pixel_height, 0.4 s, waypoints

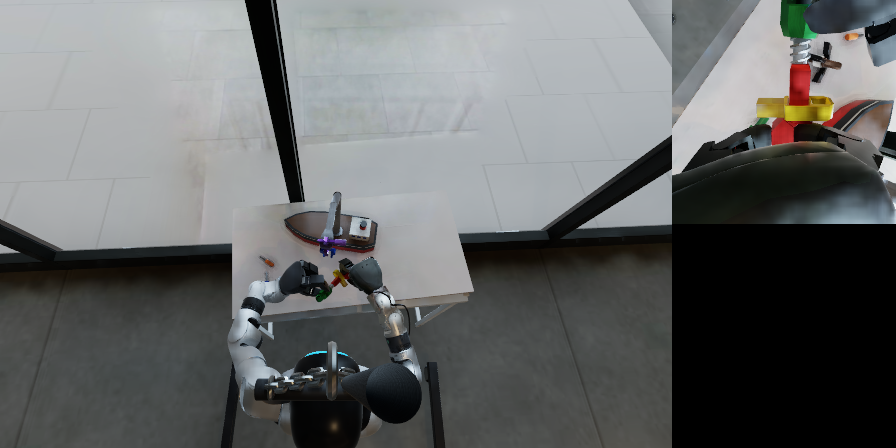R 44 971 287, -51 84 20, -57 -50 66, 16, tips -28 73 131, -23 91 128, -57 44 58. L -21 938 228, 87 38 -30, 45 -88 18, 24, tips 23 62 121, 23 90 125, 50 34 46. Camera 1100, 1 91 42, 100 -1 0

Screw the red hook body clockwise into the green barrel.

R348274131486495484484t500501500i500500500 L325289164526508527476
